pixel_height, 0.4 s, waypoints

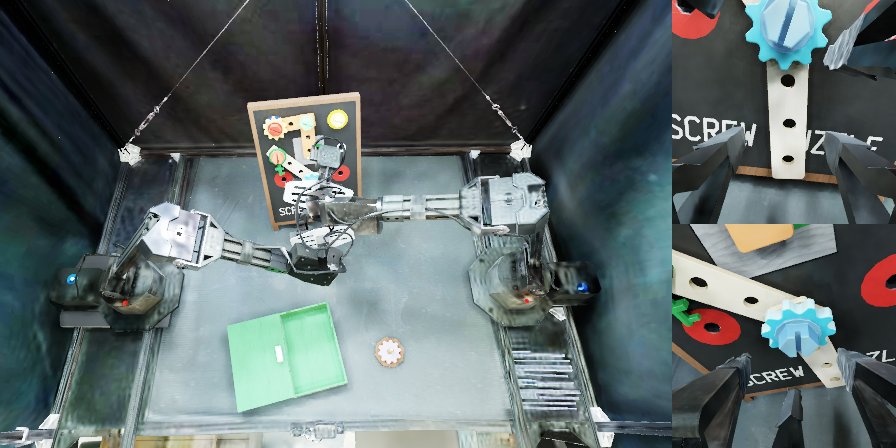R -57 801 492, -20 70 68, 96 28 0, 59. L -43 868 471, -13 43 89, 98 -10 19, 54. Camera 962, 0 90 44, 100 0 0

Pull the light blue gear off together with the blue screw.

R314185155500501499501 L318211089500499500499
